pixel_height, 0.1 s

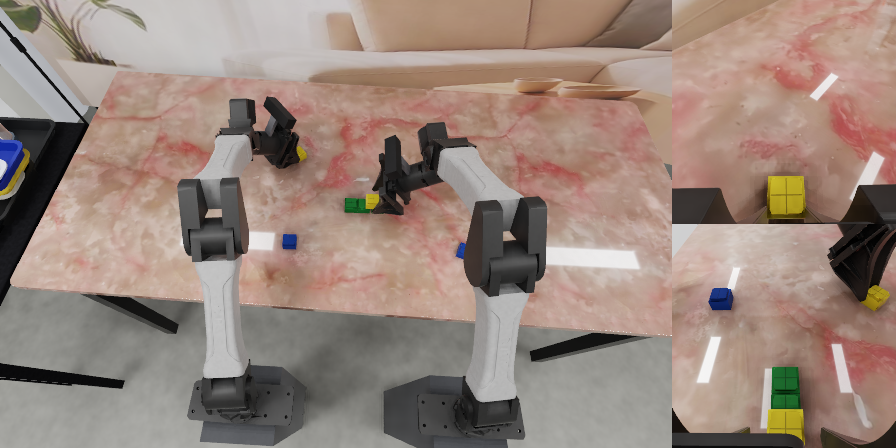R 108 745 455, -81 58 4, 5 0 100, 63. L -111 774 609, 65 58 48, 60 -2 -80, 29. Camera 787, 1 89 46, 100 -1 0

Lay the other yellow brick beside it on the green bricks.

R378200043500500500501 L292156016501500501493
